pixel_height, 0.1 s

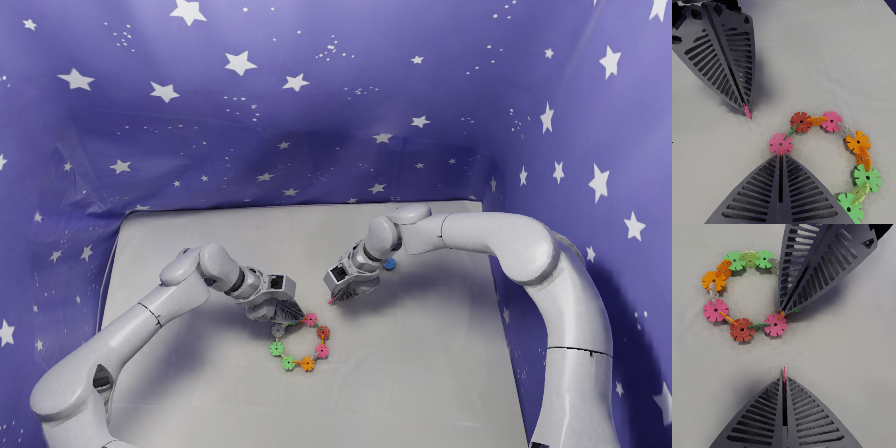R 6 1245 466, -33 94 -7, -54 -12 84, 1. L -87 1242 414, 50 87 -3, -7 0 -100, 1. Camera 1281, 0 88 47, 100 0 0

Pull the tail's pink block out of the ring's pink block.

R351288042522517492499 L298316039500500500499
